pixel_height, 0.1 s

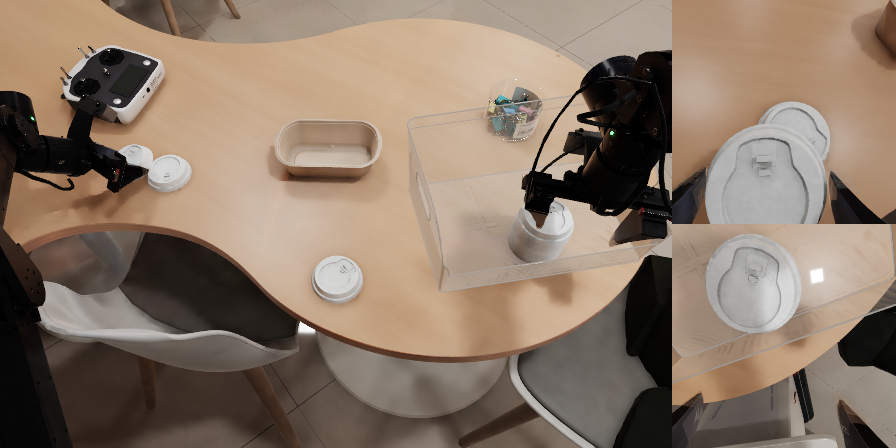R 287 553 357, 0 100 1, 96 0 -28, 87. L -393 646 580, 55 69 47, 76 -17 -63, 81. Camera 699, -4 83 56, 100 5 0

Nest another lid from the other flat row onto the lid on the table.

R578230146500500500501 L127159065503501500485
